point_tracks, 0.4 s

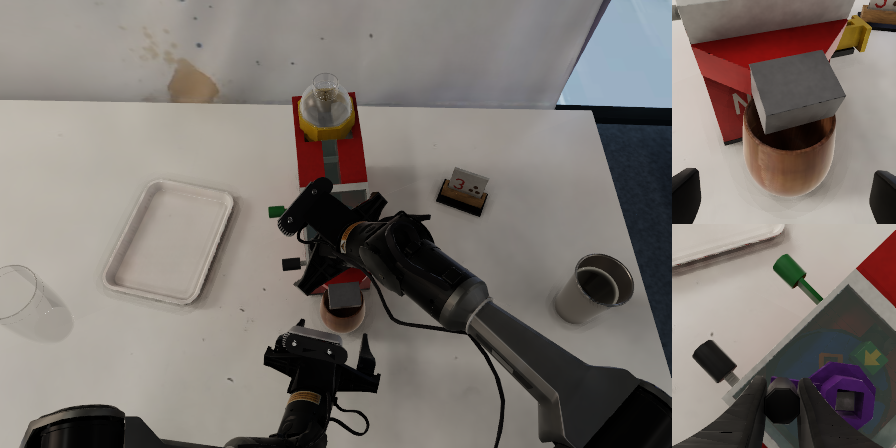R -19 22 738, -37 -2 93, 64 -74 23, 16. L -6 170 782, 20 -48 86, 97 21 -11, 92. Camera 854, 1 -50 -86
0: (356.3, 244.1, 0.627)
1: (314.5, 248.2, 0.734)
2: (330.3, 229.8, 0.743)
10: (313.1, 396.3, 0.679)
11: (367.7, 344.7, 0.776)
12: (296.4, 327.4, 0.788)

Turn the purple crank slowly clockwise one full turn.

0: (348.6, 233.0, 0.630)
1: (309.9, 237.0, 0.738)
2: (323.6, 221.3, 0.745)
10: (313.1, 396.4, 0.679)
11: (367.9, 344.8, 0.775)
12: (296.3, 327.4, 0.787)
